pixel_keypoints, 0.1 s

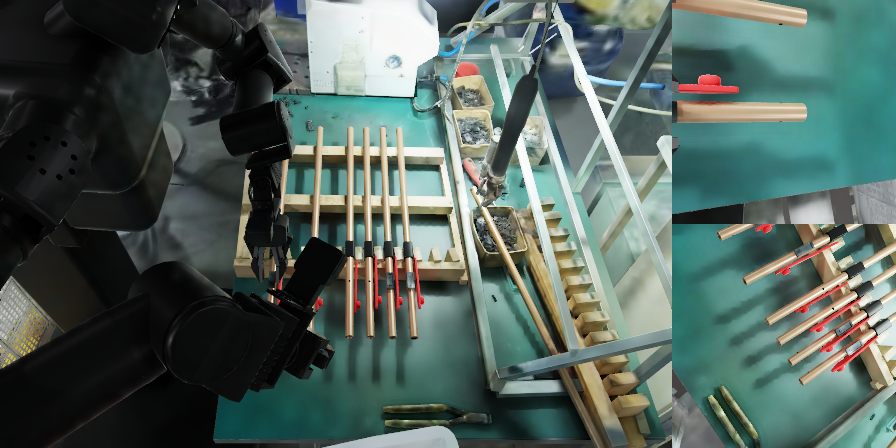R -34 171 753, 23 26 94, 84 43 -33, 29. L -135 102 1103, -1 92 40, -100 -1 1, 28. Camera 1039, 0 -60 -80

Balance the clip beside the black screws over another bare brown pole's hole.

R448676500461668501492697499 L434474497423555497449555497
